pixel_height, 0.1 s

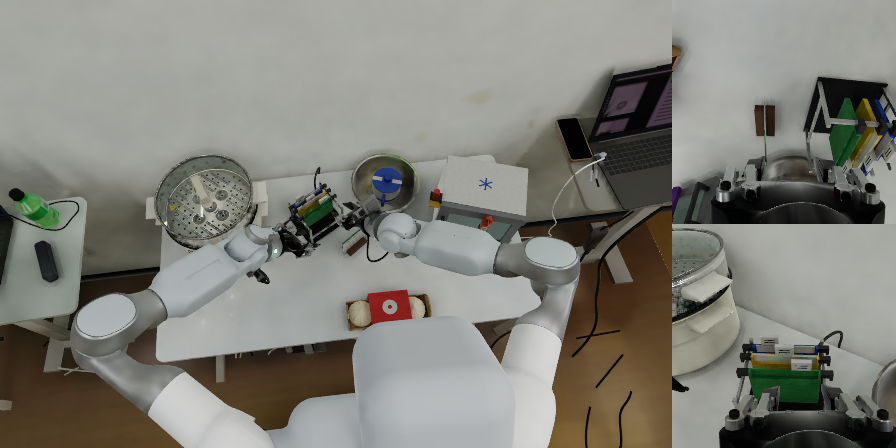R -18 1221 637, -49 65 58, 77 1 64, 43. L -98 1213 539, 47 77 43, -67 -1 74, 53. Camera 1409, -2 90 43, 100 2 0

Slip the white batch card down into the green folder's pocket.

R359218202506495506501 L331238164497501503484
